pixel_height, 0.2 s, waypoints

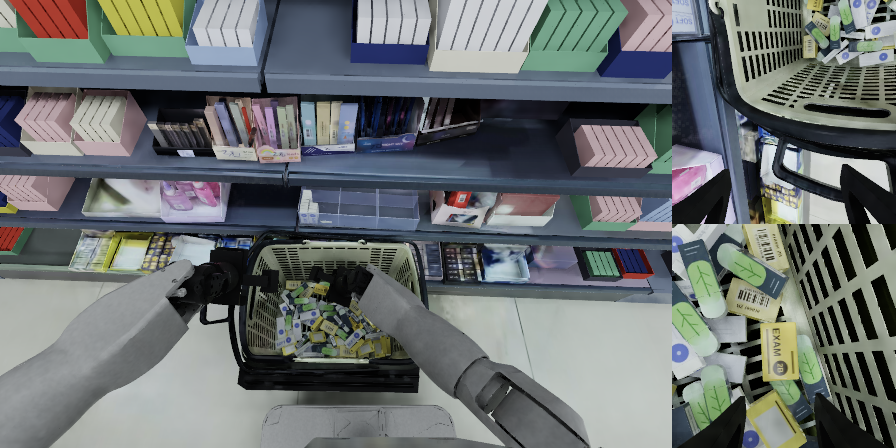R -10 966 332, -40 89 22, 31 -10 95, 42. L -205 684 269, 9 90 43, -6 43 -90, 67. Base. Camera 1260, 0 87 50, 100 0 0

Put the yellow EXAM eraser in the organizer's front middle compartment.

R332289293500500500499 L241272579500500500501 B500500500
